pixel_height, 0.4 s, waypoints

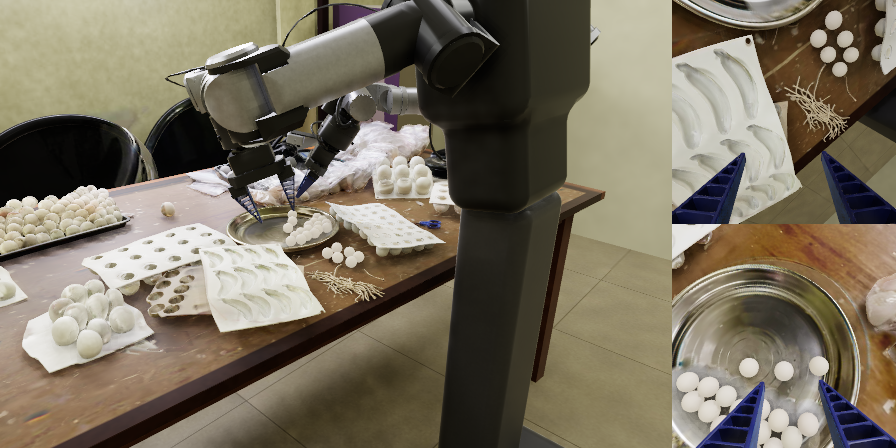R -98 446 1301, -60 80 2, 3 0 100, 48. L -123 387 996, 34 94 4, 93 -34 10, 69. Camera 543, 0 38 92, 100 0 0

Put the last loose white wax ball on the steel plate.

R332172141500500500522 L276212157500500500501
